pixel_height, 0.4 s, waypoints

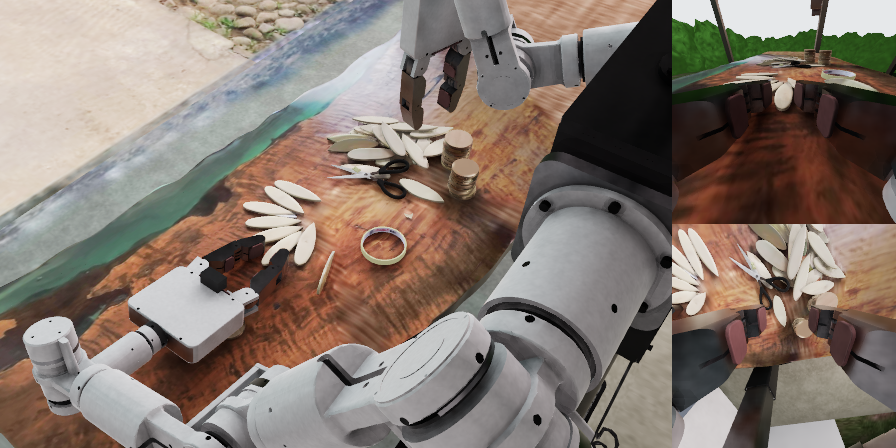R 179 840 1060, -1 100 0, 82 1 58, 75. L -119 1002 852, 58 20 79, 80 3 -60, 46. Camera 1021, 0 74 68, 100 0 0

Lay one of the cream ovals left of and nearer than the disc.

R430112181500500500499 L273251018499501500484
